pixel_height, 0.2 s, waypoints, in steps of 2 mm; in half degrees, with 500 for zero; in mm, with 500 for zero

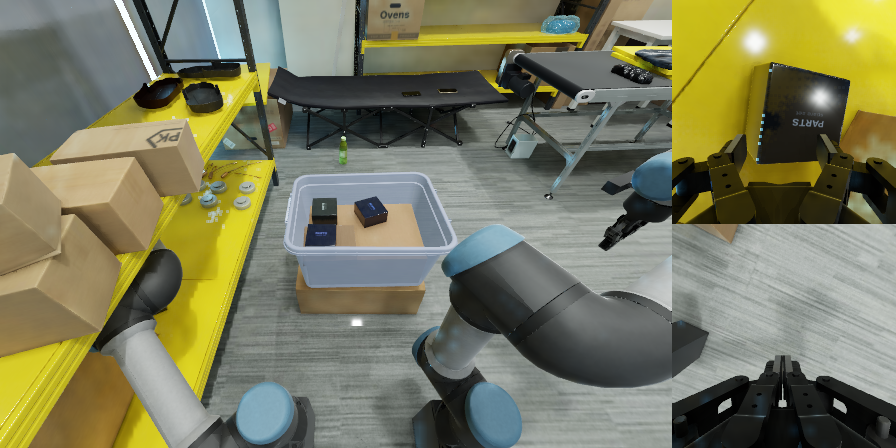R 675 537 441, 0 100 0, 91 0 41, 1. L -808 910 572, 31 90 -31, 54 -44 -72, 60. Camera 1240, -1 72 69, 100 2 0

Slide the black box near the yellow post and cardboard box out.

R609243352500500500499 L115298163513516489501
